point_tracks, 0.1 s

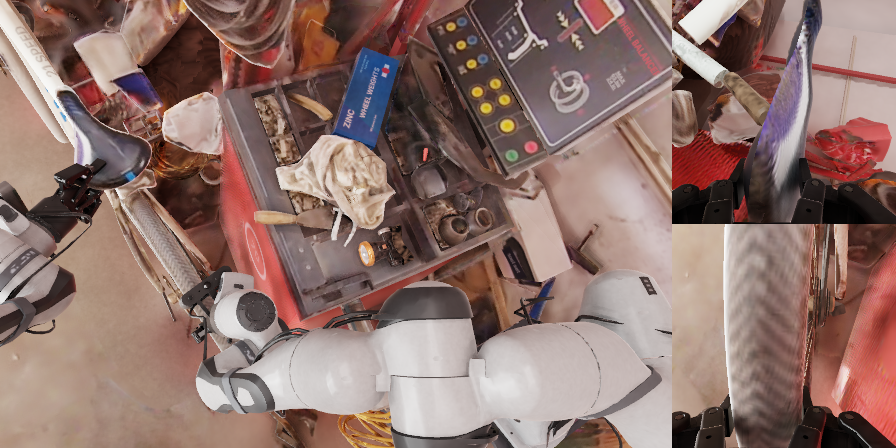R -291 225 1114, -44 21 87, 69 -54 48, 52. L -483 -107 977, 39 -71 59, 13 -59 -80, 45. Camera 929, 22 -35 -91
0: (224.4, 317.7, 1.009)
1: (199.8, 329.4, 1.097)
2: (224.8, 310.1, 1.131)
10: (59.4, 212.6, 0.906)
11: (97.8, 161.3, 0.951)
12: (106.1, 182.6, 1.003)

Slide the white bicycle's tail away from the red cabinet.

0: (226.7, 316.0, 1.012)
1: (209.0, 322.3, 1.109)
2: (219.9, 313.9, 1.124)
10: (62.4, 210.4, 0.908)
11: (103.3, 166.5, 0.969)
12: (106.3, 174.3, 0.988)
